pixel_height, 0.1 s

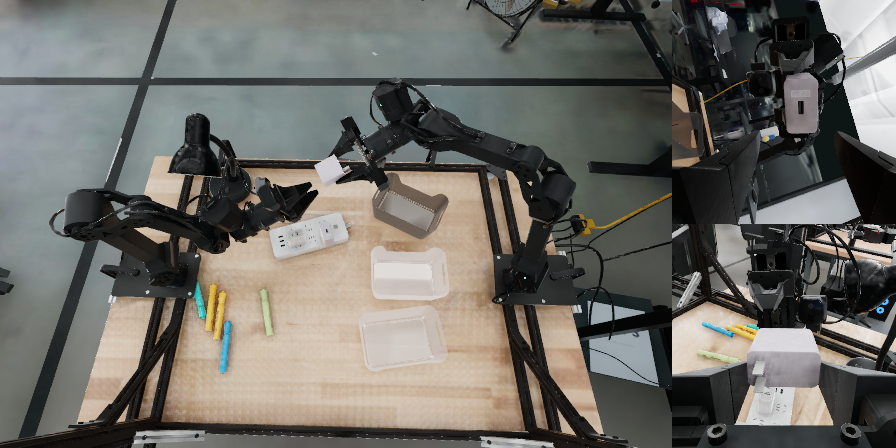R 3 638 432, -86 35 -37, -43 -10 90, 50. L -53 656 390, 88 -28 38, -19 -95 -26, 55. Camera 923, 1 90 43, 100 -1 0

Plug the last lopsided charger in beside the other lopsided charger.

R335170285500500500458 L312189270499500498501
